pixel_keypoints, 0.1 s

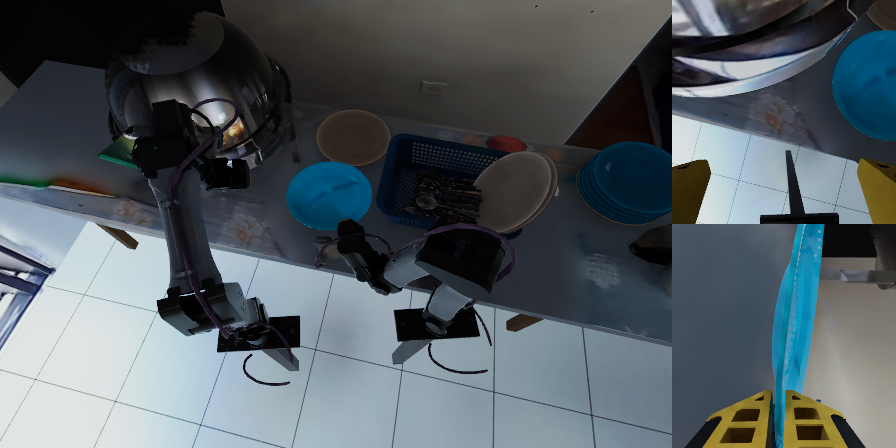R 22 2 964, -28 -62 74, -14 -73 -67, 4. L -258 -99 766, 2 3 100, 100 -5 -1, 93. Camera 934, -2 -47 -88

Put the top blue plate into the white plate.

R523535464510494466509487471 L361418500
